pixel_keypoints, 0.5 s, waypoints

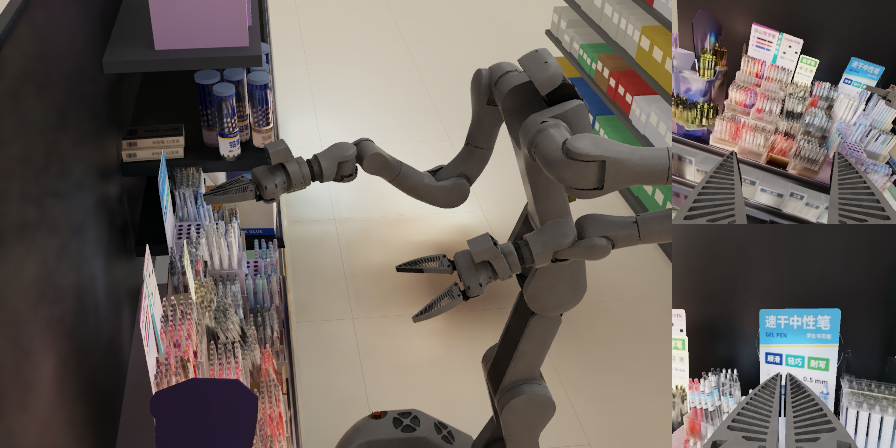R -290 -61 1845, -92 27 -29, -40 -52 76, 5. L 154 146 1704, -94 33 8, -21 -76 61, 119. Camera 1385, 0 -83 -56

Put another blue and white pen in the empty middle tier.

R423422489374444490373439488
